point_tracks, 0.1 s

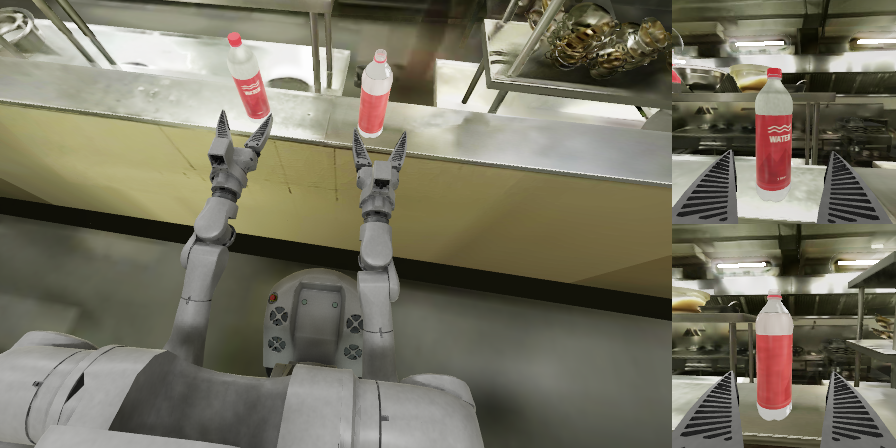R 115 -237 769, 9 -92 39, 100 8 -4, 118. L -242 -293 793, 10 -92 39, 99 9 -4, 119. Base. Camera 747, 0 -39 -92
0: (378.1, 173.1, 0.723)
1: (353.4, 132.8, 0.772)
2: (405.9, 136.3, 0.767)
10: (237.1, 152.7, 0.747)
11: (272.5, 118.4, 0.790)
12: (222.4, 114.6, 0.796)
base: (0.000, 0.000, 0.000)

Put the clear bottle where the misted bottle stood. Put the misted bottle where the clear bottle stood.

0: (376.7, 169.8, 0.727)
1: (352.2, 129.9, 0.776)
2: (404.4, 133.3, 0.770)
10: (236.6, 149.7, 0.751)
11: (271.8, 115.7, 0.794)
12: (221.9, 112.0, 0.800)
